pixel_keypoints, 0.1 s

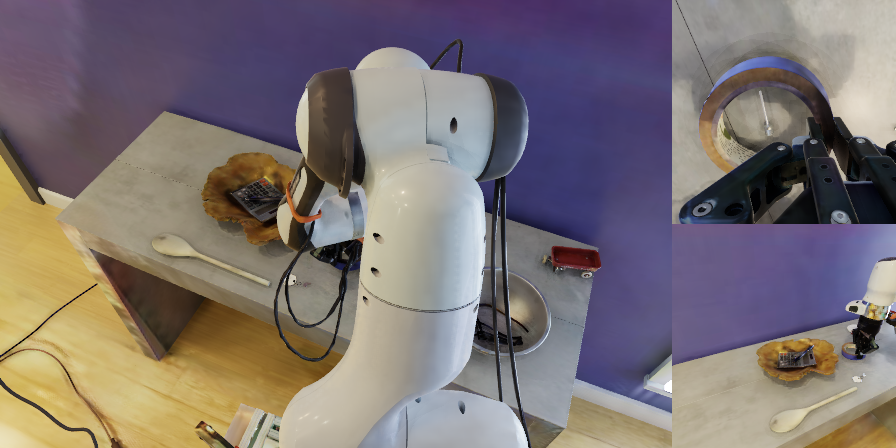R -2 74 1166, -2 61 79, -65 59 -47, 14. Camera 988, -1 -63 -78

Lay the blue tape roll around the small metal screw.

R500501506506540509491562502
